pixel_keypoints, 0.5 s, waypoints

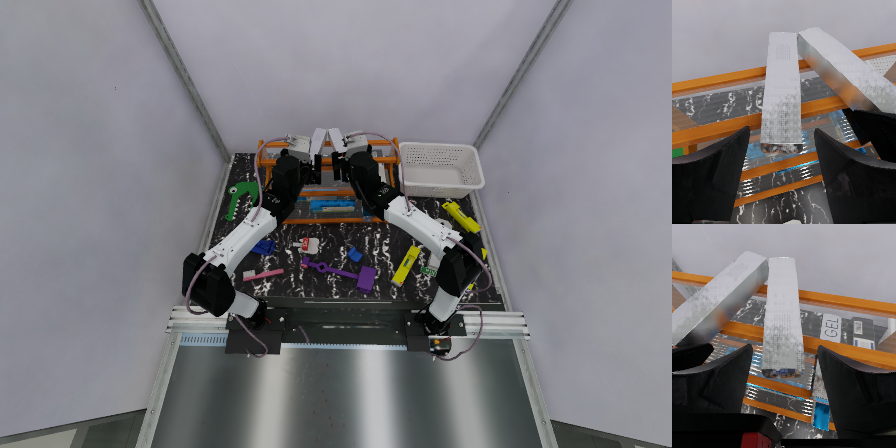R 32 -204 863, -27 -74 62, 96 -24 12, 71. L -88 -198 863, 24 -75 62, 97 21 -12, 70. Camera 975, -1 -49 -87

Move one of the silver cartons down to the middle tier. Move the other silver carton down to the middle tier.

R521442500497411501522403499 L460443500484411499461404498
